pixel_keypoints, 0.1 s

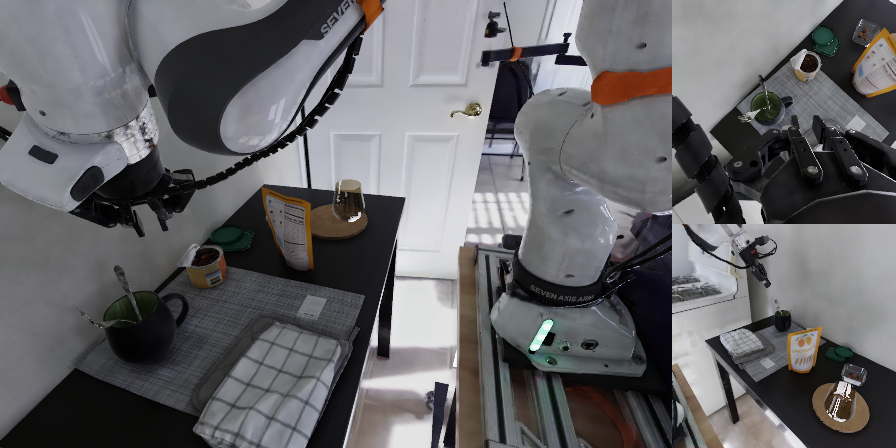R -252 0 472, -22 49 84, 90 -24 37, 26. Camera 534, -4 -84 -54

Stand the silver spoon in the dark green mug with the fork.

R299411477309503484342491480
